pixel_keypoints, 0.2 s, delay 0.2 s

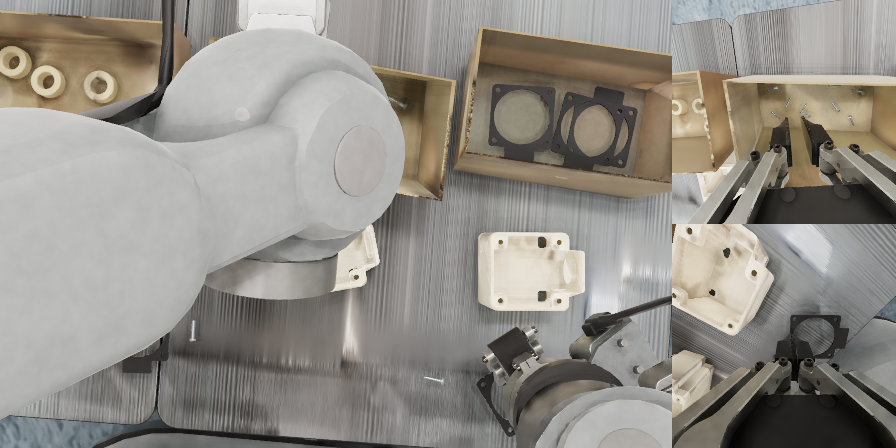R 138 118 649, 0 2 100, 51 86 -2, 2. L -45 -84 615, -8 -15 99, 99 7 9, 14. Camera 688, 0 -2 -100

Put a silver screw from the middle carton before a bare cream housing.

R714739517672685513677717513 L444344529463342524415335522
